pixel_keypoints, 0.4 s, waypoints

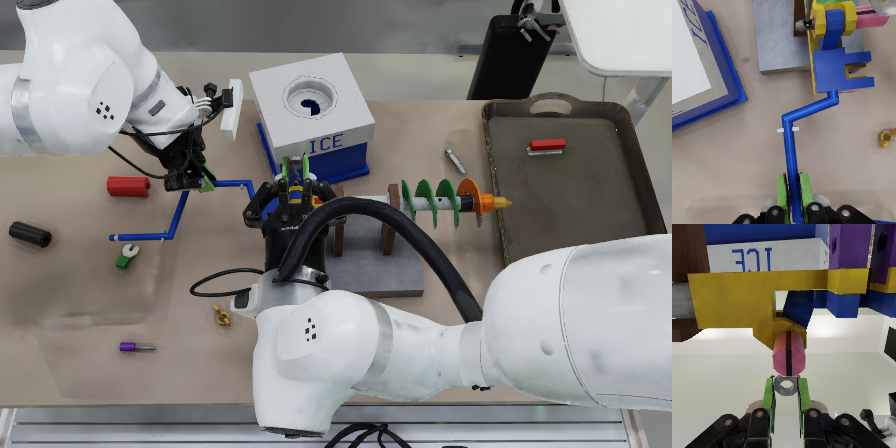R -54 -76 770, -3 -86 50, -100 2 -2, 21. L -195 -65 845, 26 48 84, 4 86 -50, 10. Camera 858, 2 -51 -86

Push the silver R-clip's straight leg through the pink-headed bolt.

R462537503468419501453420502 L329361500369443503370427497
